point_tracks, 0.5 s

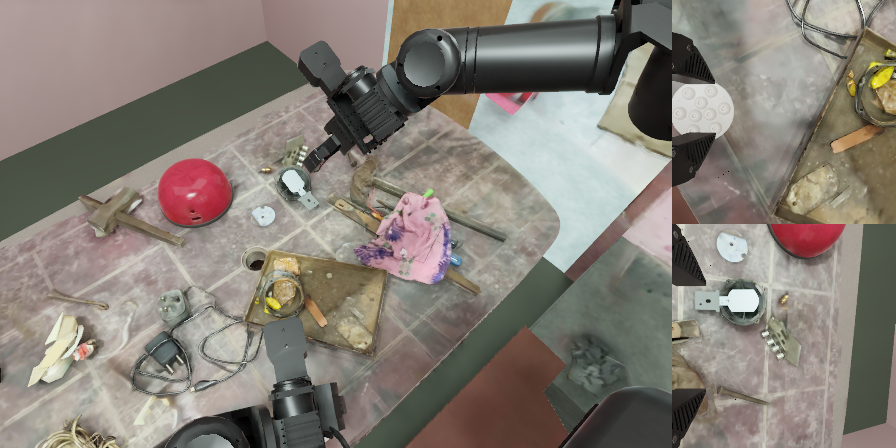R -6 -137 811, -25 13 96, 76 -59 27, 92. L -39 291 656, -4 40 91, 98 -17 12, 47. Camera 752, 0 -56 -83
0: (350.5, 131.1, 0.696)
1: (310.2, 168.5, 0.796)
2: (354.6, 136.7, 0.826)
10: (309.3, 412.2, 0.546)
11: (331.8, 407.3, 0.660)
12: (289.2, 416.9, 0.652)

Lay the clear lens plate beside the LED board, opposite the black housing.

0: (350.4, 130.9, 0.696)
1: (310.3, 168.4, 0.796)
2: (354.6, 136.7, 0.826)
10: (310.9, 409.5, 0.558)
11: (343.0, 408.5, 0.670)
12: (282.0, 422.3, 0.658)
